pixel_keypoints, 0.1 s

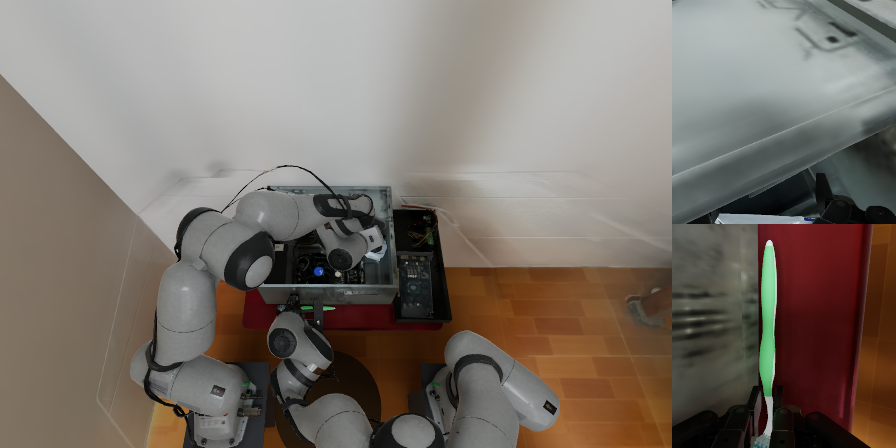R -130 282 1217, 0 0 100, 0 100 0, 15. L 123 13 1321, 32 -25 91, 88 43 -19, 73. Camera 1222, 0 -48 -88

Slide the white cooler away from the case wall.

R457640502462616502462635502 L523523488543521493516504493
